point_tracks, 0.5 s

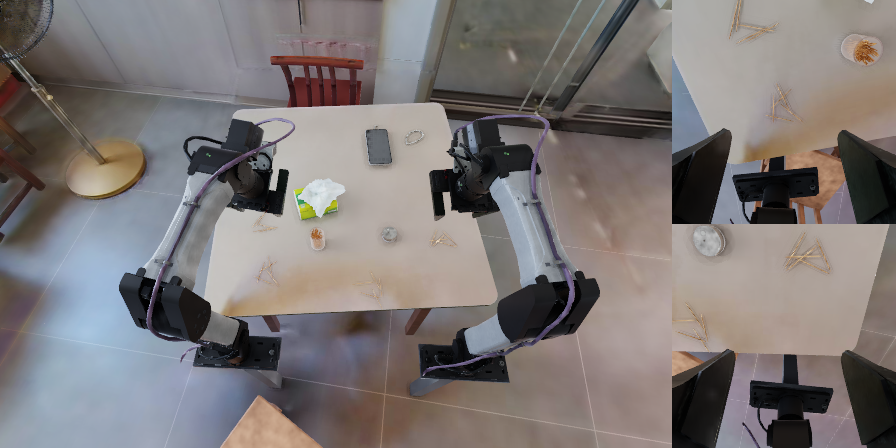R 280 -25 825, -2 18 98, 100 -6 4, 87. L -179 -37 834, 9 11 99, 98 15 -10, 87. Camera 920, -1 -51 -86
0: (476.7, 201.1, 0.707)
1: (432.8, 214.8, 0.823)
2: (477.7, 212.0, 0.827)
10: (243.1, 199.4, 0.715)
11: (282.4, 211.9, 0.829)
12: (239.1, 205.4, 0.840)

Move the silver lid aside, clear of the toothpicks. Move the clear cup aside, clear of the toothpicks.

0: (437.7, 202.1, 0.774)
1: (402.8, 219.2, 0.888)
2: (444.3, 214.9, 0.892)
10: (277.5, 207.7, 0.754)
11: (311.7, 218.2, 0.866)
12: (270.6, 209.7, 0.880)
